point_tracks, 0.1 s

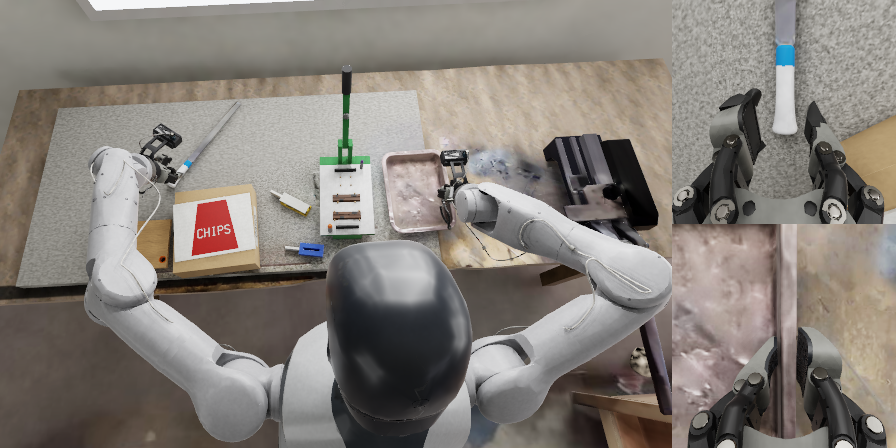R 331 -104 1085, -4 -26 97, 100 -8 2, 16. L -481 -156 1077, 6 -14 99, 85 53 2, 37. Camera 1015, -1 -34 -94
0: (462.7, 196.4, 0.970)
1: (441.5, 189.4, 1.085)
2: (453.4, 188.4, 1.086)
10: (149.8, 171.0, 0.958)
11: (181.1, 176.1, 1.077)
12: (164.5, 165.9, 1.076)

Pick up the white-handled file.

0: (462.6, 196.3, 0.970)
1: (444.0, 189.2, 1.085)
2: (450.7, 188.6, 1.086)
10: (149.1, 170.8, 0.958)
11: (180.5, 175.9, 1.077)
12: (164.1, 165.9, 1.076)
